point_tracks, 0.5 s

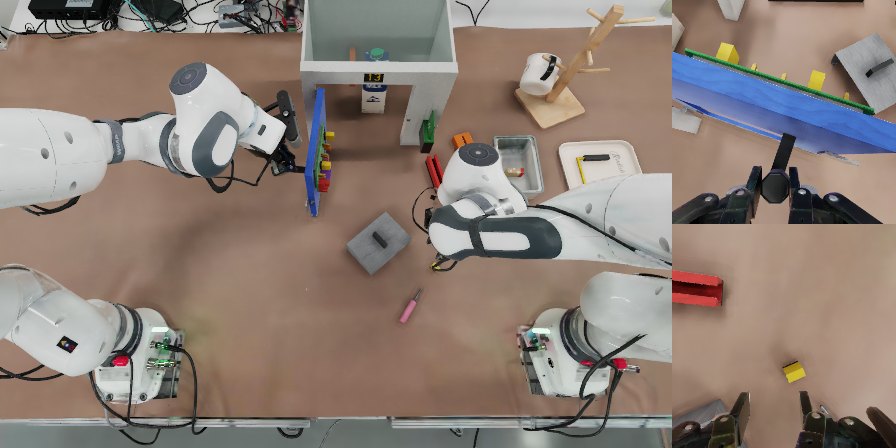R 250 63 999, -1 53 85, 35 79 -49, 43. L -109 -145 946, 37 25 90, 24 91 -35, 23. Camera 1043, -1 -35 -94
0: (447.6, 223.6, 0.897)
1: (429.7, 238.8, 1.014)
2: (441.7, 259.5, 0.983)
10: (263.1, 141.2, 0.838)
11: (291.8, 170.8, 0.938)
12: (288.3, 155.6, 0.953)

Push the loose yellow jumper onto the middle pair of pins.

0: (458.1, 236.6, 0.865)
1: (436.9, 243.5, 0.986)
2: (453.3, 263.6, 0.966)
10: (263.1, 141.1, 0.838)
11: (290.8, 166.7, 0.942)
12: (289.1, 159.5, 0.949)
